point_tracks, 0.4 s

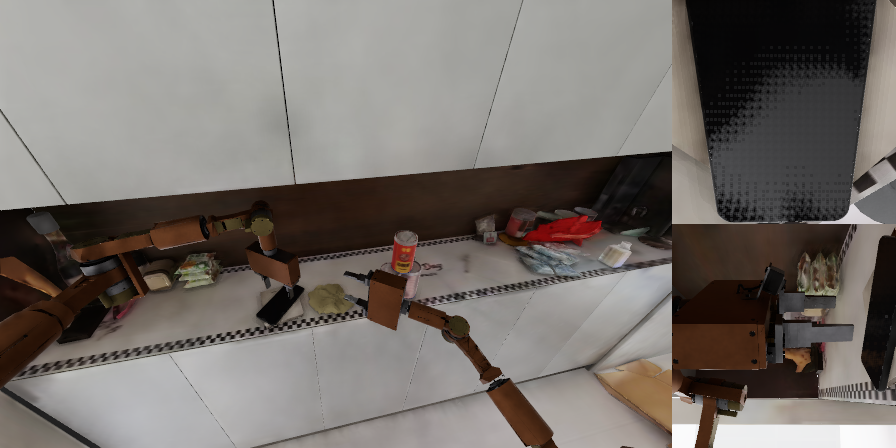R 37 179 650, -89 -22 40, 2 85 52, 84. L -179 205 718, 3 85 52, 88 22 -42, 84. Base. Camera 618, -2 -85 -52
0: (390.4, 301.9, 0.602)
1: (349.0, 273.3, 0.623)
2: (348.7, 299.2, 0.677)
10: (272.4, 259.9, 0.655)
11: (292.3, 295.2, 0.696)
12: (266.8, 283.8, 0.740)
base: (0.000, 0.000, 0.000)

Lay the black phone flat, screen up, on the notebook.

0: (390.4, 301.9, 0.602)
1: (349.1, 273.2, 0.623)
2: (348.7, 299.1, 0.677)
10: (271.7, 257.6, 0.650)
11: (291.8, 293.5, 0.690)
12: (266.0, 282.0, 0.734)
base: (0.000, 0.000, -0.001)
